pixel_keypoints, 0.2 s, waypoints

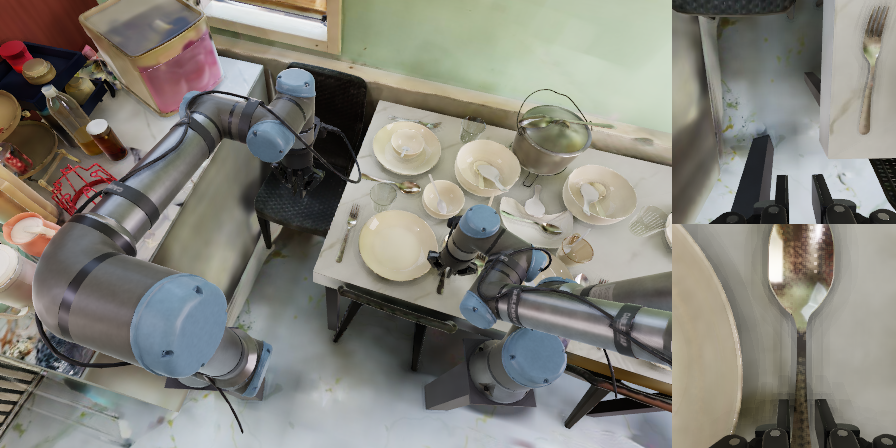R 313 138 1103, 1 47 88, 95 28 -16, 20. L -96 -83 985, -5 60 80, 95 27 -15, 19. Camera 1049, 0 -49 -87

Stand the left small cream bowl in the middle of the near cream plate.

R625522440604547447622555445 L461400500471456499455448501
